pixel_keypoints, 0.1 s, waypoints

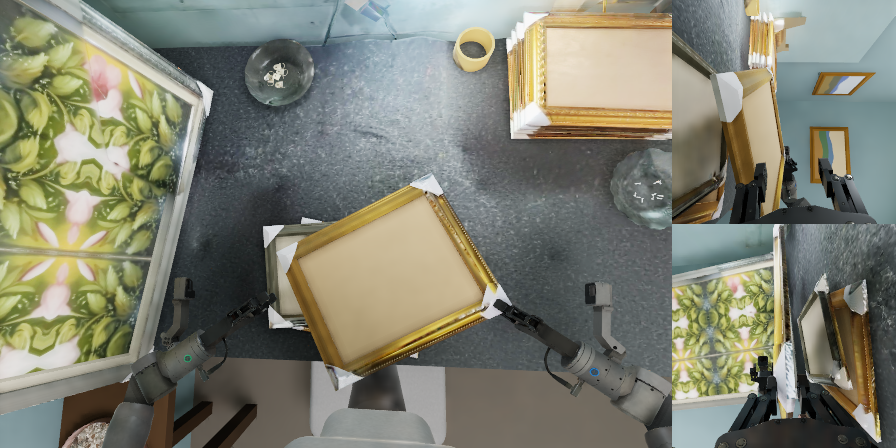R 304 151 683, -80 -52 29, 19 24 95, 19. L -134 144 707, 82 -58 5, -10 -23 -97, 50. Camera 880, -11 -13 -99

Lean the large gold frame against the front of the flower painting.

R746644491681592501677593475 L389648535434597534444600524
